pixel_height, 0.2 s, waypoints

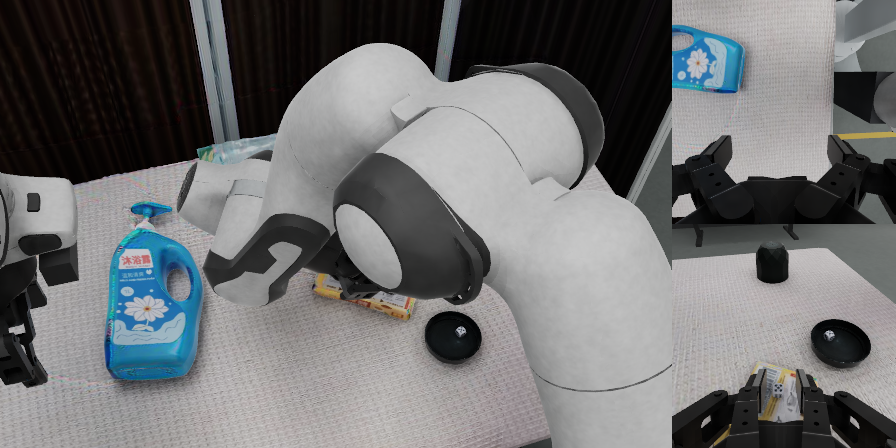R 77 895 618, 80 59 0, 1 -1 -100, 28. L -300 653 374, 2 100 -3, 25 -3 -97, 85. Camera 949, 0 78 62, 100 0 0

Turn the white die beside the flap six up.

R389279042500499502501
